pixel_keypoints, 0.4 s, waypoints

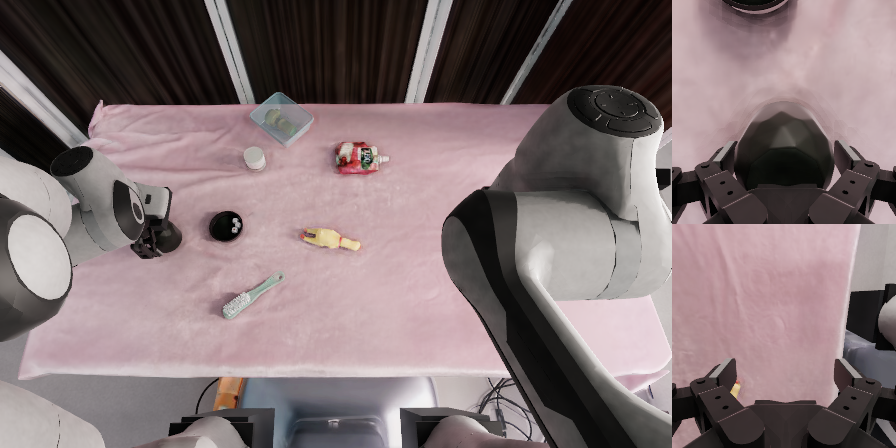R 228 47 595, 2 43 90, 3 90 -43, 85. L -429 30 913, 2 41 91, 4 91 -41, 85. Camera 869, -2 -40 -92

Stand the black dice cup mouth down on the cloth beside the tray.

L280460387306533398313464405
